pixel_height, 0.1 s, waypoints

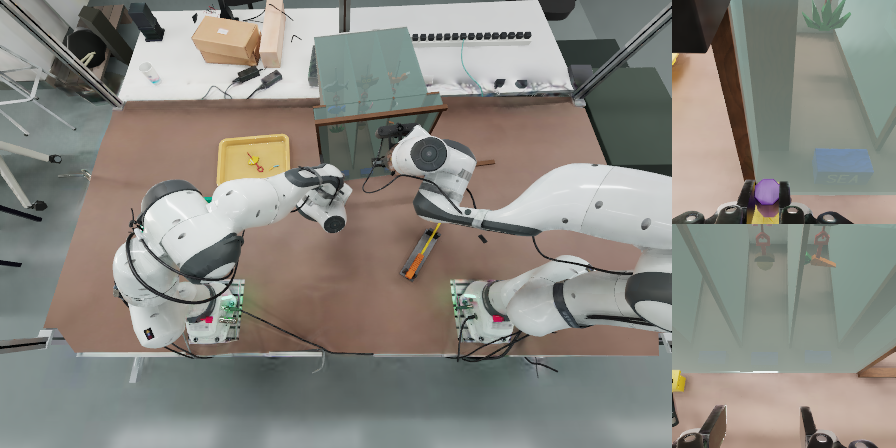R 162 751 471, -6 87 49, 99 0 13, 52. L -48 981 515, -10 64 76, 99 -1 14, 17. Camera 1051, -1 95 32, 100 2 0

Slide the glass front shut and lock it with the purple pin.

R387162299501500500499 L329184059499500500483
